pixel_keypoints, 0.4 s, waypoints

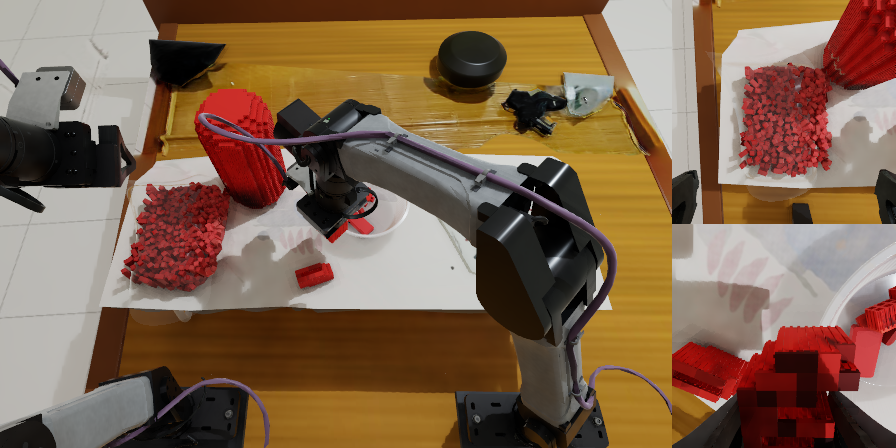R -9 -5 671, -6 41 91, 70 -63 33, 40. L -308 -74 488, 3 -3 100, 100 -2 -3, 90. Camera 700, -4 -44 -89

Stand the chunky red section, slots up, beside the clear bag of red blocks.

R411514473411572477431537477 L174389500
